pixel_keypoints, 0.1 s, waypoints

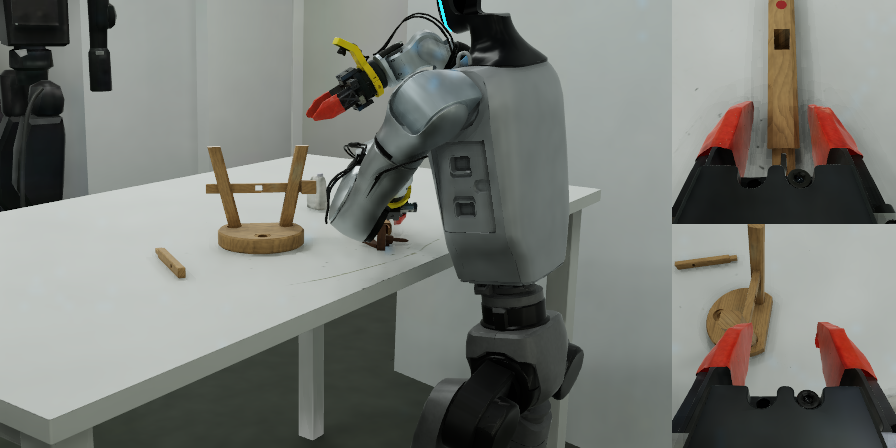R -33 -181 1467, -84 54 -10, -25 -21 94, 42. L 79 -7 1493, -4 46 89, 100 -1 5, 35. Camera 352, 1 -97 -23

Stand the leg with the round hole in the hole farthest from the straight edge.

R541279501486338499476333502 L555445502565496502530497502
